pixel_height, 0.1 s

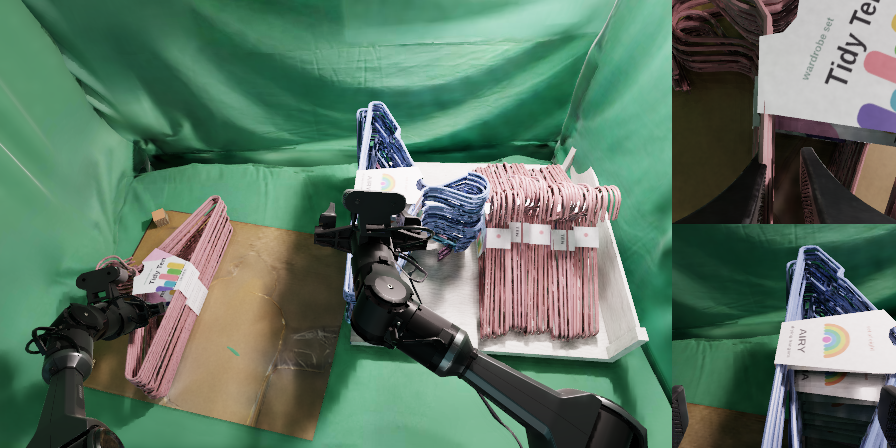R 3 571 387, -6 44 90, 99 15 0, 100. L -448 785 325, -5 84 54, 98 -7 20, 15. Camera 910, -7 84 54, 100 8 0

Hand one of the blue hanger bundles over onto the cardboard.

R372224304494507489499 L138306134506499507485
